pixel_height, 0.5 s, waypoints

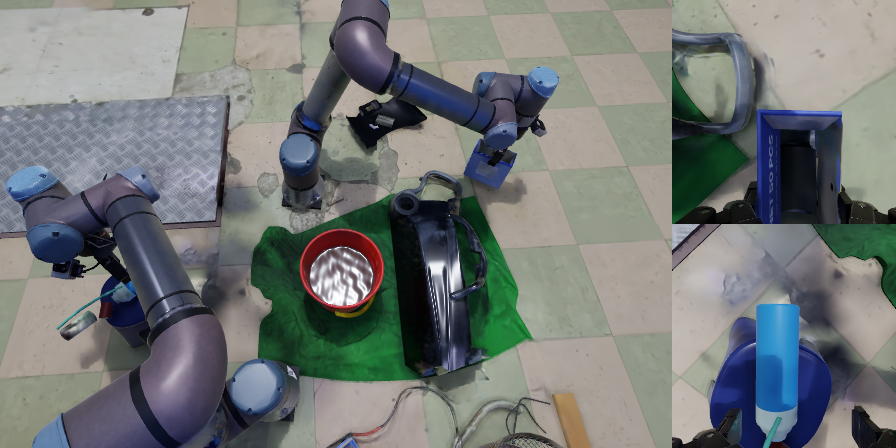R -532 882 316, 9 97 -21, 73 -21 -66, 87. L 516 991 748, -2 100 -2, 48 3 88, 58. Camera 1136, 0 89 45, 100 0 0

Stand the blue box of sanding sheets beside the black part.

R120271255500500500501 L456127141500500499499
